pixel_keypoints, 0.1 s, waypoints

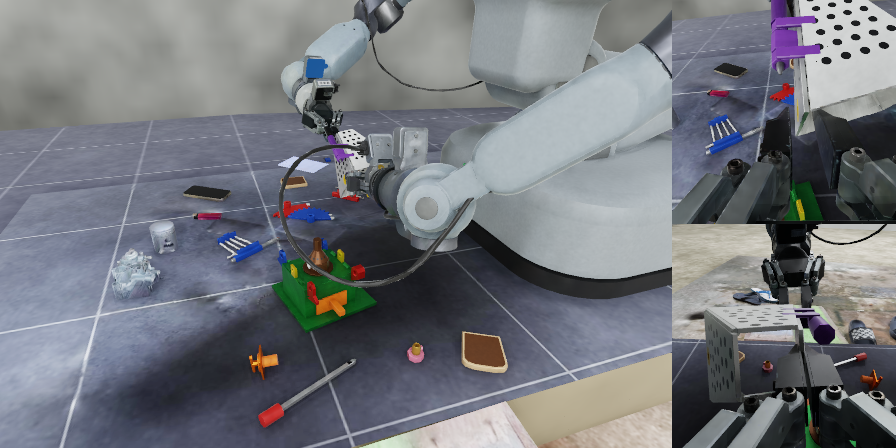R 1 -165 859, 29 67 -68, -94 7 -33, 3. L 29 -90 792, -33 -21 92, 94 -7 32, 16. Camera 584, 0 -88 -48

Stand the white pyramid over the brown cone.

R485339501505380499497380502 L551446451533432460511434457
